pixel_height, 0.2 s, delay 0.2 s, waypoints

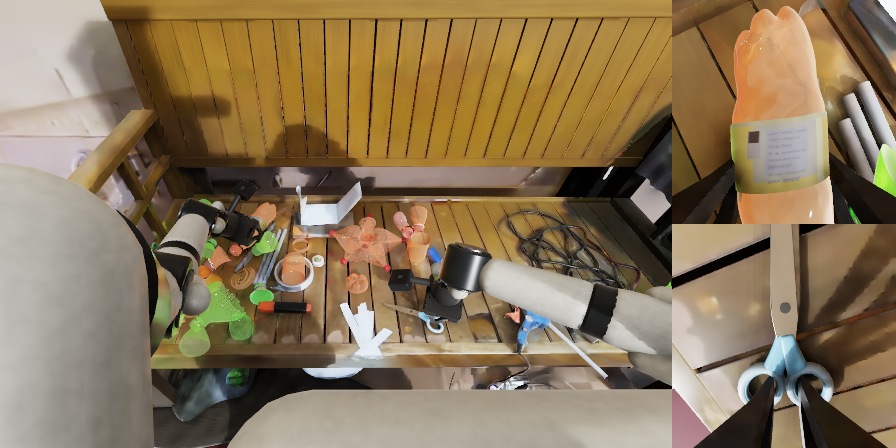R 209 642 349, 0 100 0, 34 1 94, 15. L -222 629 585, 31 79 52, 87 -2 -49, 50. Base. Camera 658, 0 72 70, 100 0 0

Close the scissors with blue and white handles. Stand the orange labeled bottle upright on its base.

R436316016500500500494 L241216085500507512492 B500500500
